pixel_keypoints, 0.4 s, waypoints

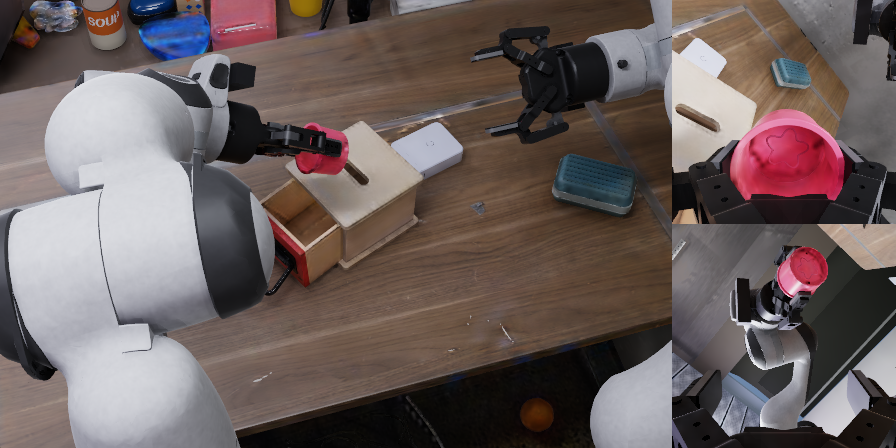R 189 -165 1232, -96 22 -17, 21 97 8, 85. L -22 -98 1274, 83 12 55, 55 2 -83, 61. Camera 1212, 0 -60 -80

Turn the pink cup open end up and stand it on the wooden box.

R743268503649234503668359502 L429324499497381533474381501
